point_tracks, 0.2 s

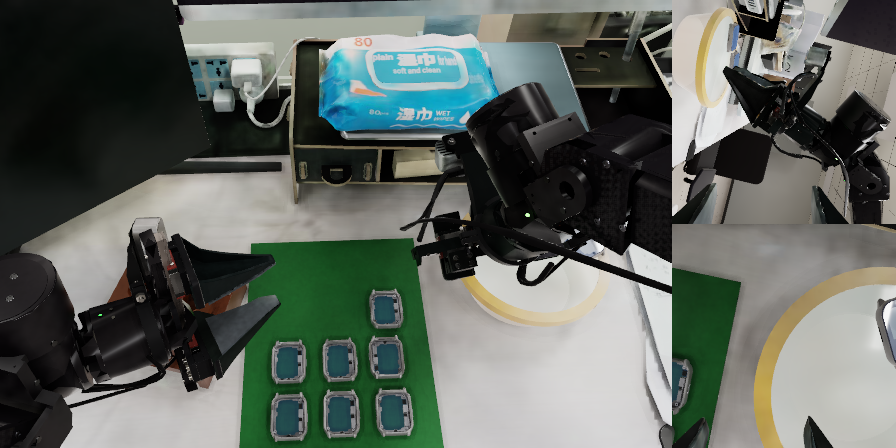R 146 28 599, -9 24 97, 97 -20 14, 46. L -61 54 486, 89 -30 34, 0 -76 -65, 48. Camera 604, 0 -60 -80
0: (522.1, 224.2, 0.483)
1: (445.9, 257.9, 0.595)
2: (504.7, 244.7, 0.604)
10: (119.4, 339.3, 0.445)
11: (260.8, 258.8, 0.464)
12: (267.5, 314.0, 0.508)

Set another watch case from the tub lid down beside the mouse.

0: (560.6, 213.4, 0.481)
1: (474.8, 251.0, 0.590)
2: (530.9, 235.2, 0.602)
10: (119.6, 339.4, 0.445)
11: (260.9, 258.6, 0.463)
12: (267.7, 314.2, 0.508)
